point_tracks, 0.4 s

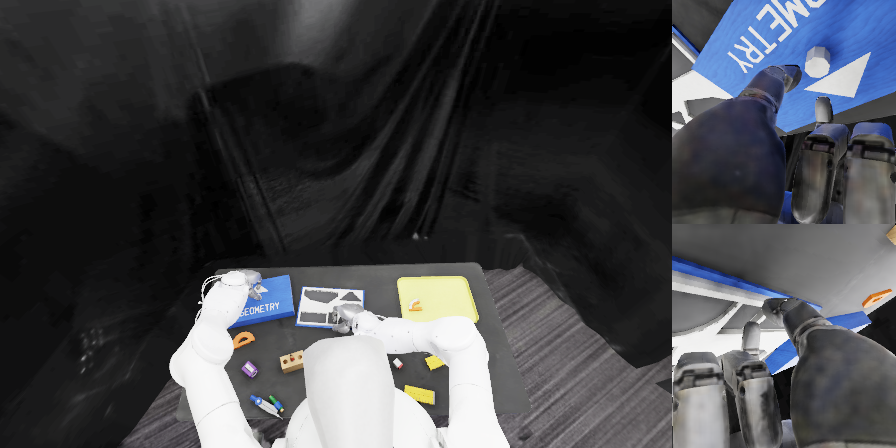R -6 382 1261, -42 57 70, -8 75 -65, 14, tips -41 -85 195, -40 -103 194, -22 -77 99, -3 -78 93, 16 -85 82. L -311 272 1294, 3 66 75, -20 -73 65, 27, tips -48 74 197, -48 108 195, -28 75 100, -8 77 94, 9 86 86. Camera 1231, -3 -66 -75
0: (348.4, 310.9, 1.176)
1: (334.8, 318.5, 1.272)
2: (334.1, 326.9, 1.250)
3: (-0.041, -0.085, 0.195)
4: (-0.040, -0.103, 0.194)
5: (-0.022, -0.077, 0.099)
6: (-0.003, -0.078, 0.093)
7: (0.016, -0.085, 0.082)
10: (250.7, 276.1, 1.204)
11: (257.4, 287.4, 1.309)
12: (257.9, 297.5, 1.279)
13: (-0.048, 0.074, 0.197)
14: (-0.048, 0.108, 0.195)
15: (-0.028, 0.075, 0.100)
16: (-0.008, 0.077, 0.094)
17: (0.009, 0.086, 0.086)

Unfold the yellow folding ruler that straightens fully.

0: (347.5, 311.9, 1.182)
1: (334.1, 319.1, 1.279)
2: (333.3, 328.1, 1.254)
10: (250.8, 276.0, 1.204)
11: (257.4, 287.1, 1.310)
12: (258.0, 297.7, 1.278)
